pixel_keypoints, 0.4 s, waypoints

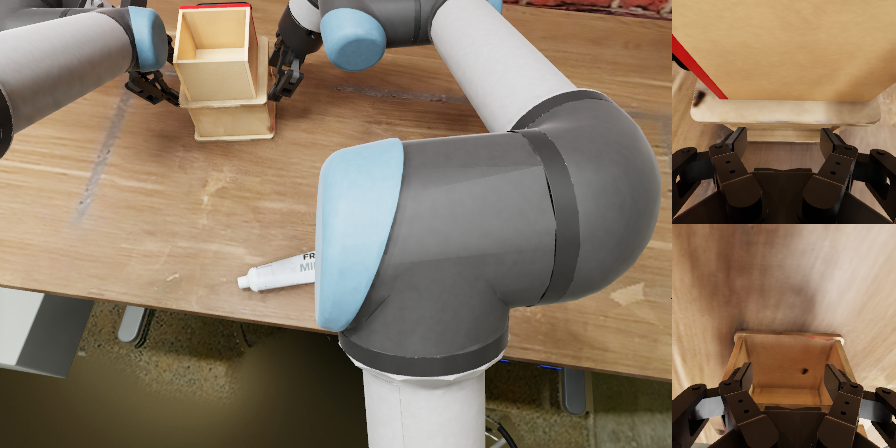R -106 -254 849, -46 38 80, 5 91 -41, 68. L -270 -247 847, 55 32 77, 5 91 -41, 68. Camera 745, -1 -42 -91

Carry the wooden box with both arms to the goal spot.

R460213501434254503434317500 L294228501352323500356260502
